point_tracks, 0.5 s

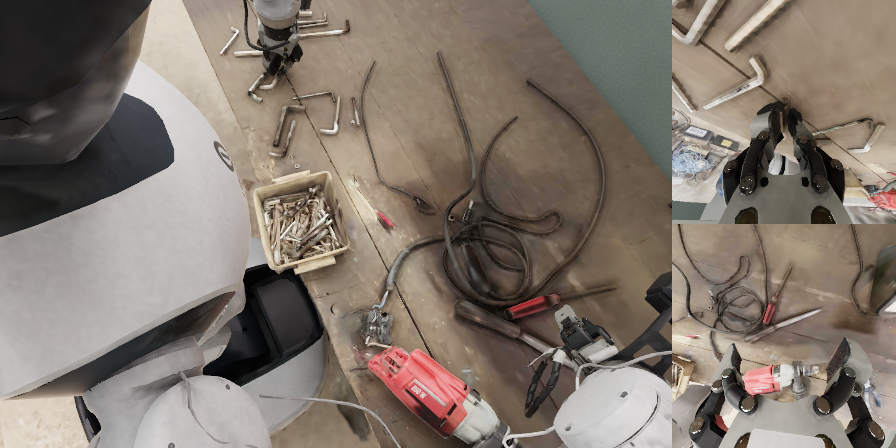R 331 155 536, 44 -7 90, 65 72 -26, 120. L -116 -333 917, -8 30 95, 93 37 -4, 6. Camera 775, 0 -33 -94
0: (616.1, 388.0, 0.428)
1: (558.2, 304.9, 0.554)
2: (649.0, 394.2, 0.518)
10: (278.9, 25.9, 0.803)
11: (287.2, 69.8, 0.917)
12: (276.0, 65.5, 0.918)

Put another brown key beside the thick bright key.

10: (279.7, 26.0, 0.804)
11: (287.0, 69.3, 0.917)
12: (278.3, 66.1, 0.918)
